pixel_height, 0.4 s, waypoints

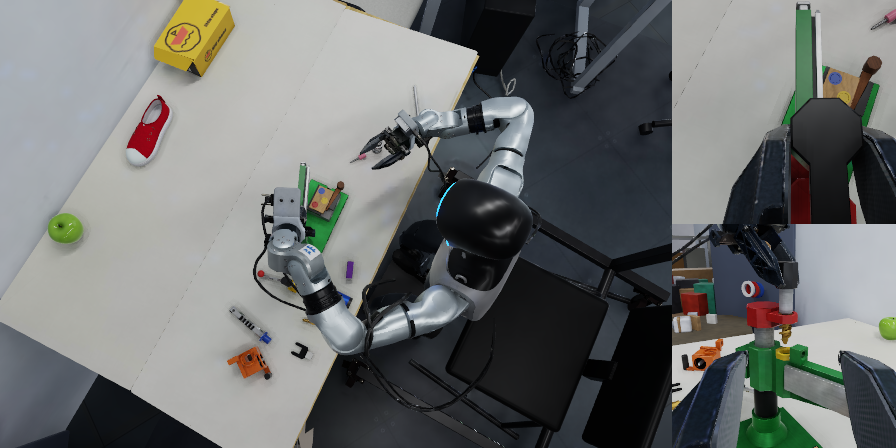R 76 929 375, -79 -20 -58, -60 3 80, 39. L -86 913 257, 4 72 69, 100 -1 -5, 24. Camera 1159, 0 97 24, 100 0 0

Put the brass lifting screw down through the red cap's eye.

R370159230501500499501 L295210235501501502476
